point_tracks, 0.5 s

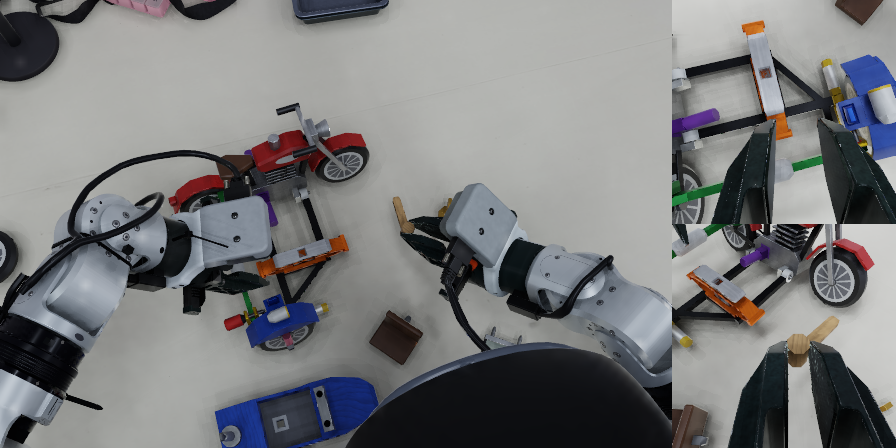R 77 8 641, -76 -27 60, 51 -81 28, 11. L -75 43 633, 61 21 76, 10 93 -34, 24. Camera 684, 0 -34 -94
0: (529.7, 270.4, 0.570)
1: (407.4, 245.0, 0.637)
2: (422.6, 218.8, 0.646)
10: (156.6, 244.9, 0.541)
11: (260.1, 290.2, 0.626)
12: (257.1, 246.7, 0.640)

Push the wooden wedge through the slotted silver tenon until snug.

0: (479.9, 345.0, 0.561)
1: (361.7, 309.9, 0.627)
2: (371.2, 291.7, 0.633)
10: (156.7, 245.0, 0.541)
11: (260.0, 290.1, 0.626)
12: (257.1, 246.8, 0.640)
